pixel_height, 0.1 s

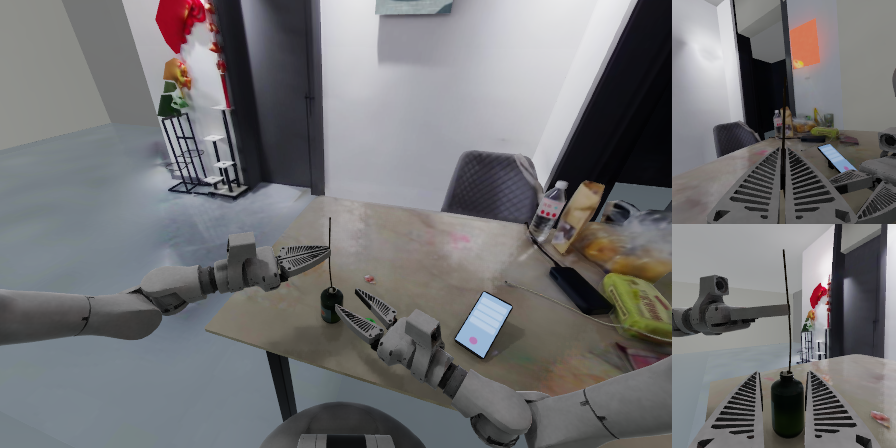R 37 511 432, -71 -1 70, 70 3 71, 61. L -25 410 494, 94 -2 34, 34 9 -94, 2. Base. Camera 629, 0 56 83, 100 0 0

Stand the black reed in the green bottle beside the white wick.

R350302118500500500502 L325256208500500500498 B500500500
